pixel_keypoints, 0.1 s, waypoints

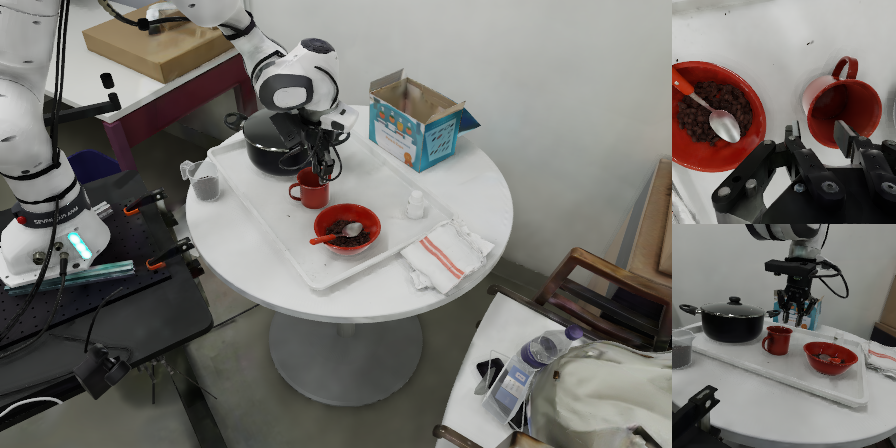R -40 -125 1206, -2 69 72, -39 -67 63, 38. Camera 855, 0 -73 -69

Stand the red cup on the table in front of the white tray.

R485371502490441499480418503
